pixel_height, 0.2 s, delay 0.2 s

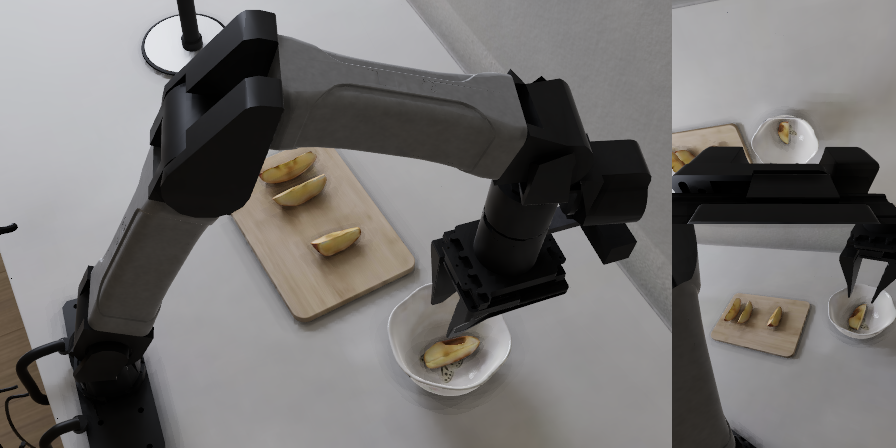R 108 754 437, -3 100 0, 32 1 -95, 35. Camera 856, 0 81 58, 100 0 0

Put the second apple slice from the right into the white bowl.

R448311104501500499499
